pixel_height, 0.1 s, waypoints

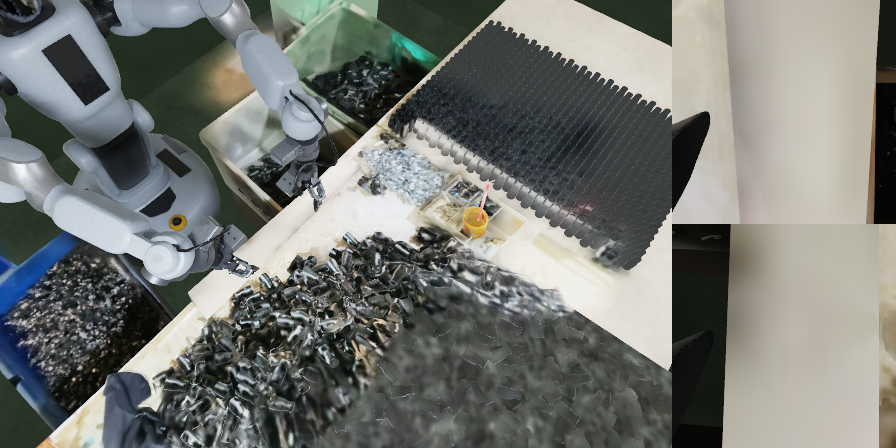R -235 1064 443, 33 88 33, 74 -3 -67, 91. L -87 1056 607, -5 98 -19, -74 9 67, 91. Camera 1095, 0 89 45, 100 0 0

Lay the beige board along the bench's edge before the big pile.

R248258022501500500501 L304204028500500500501
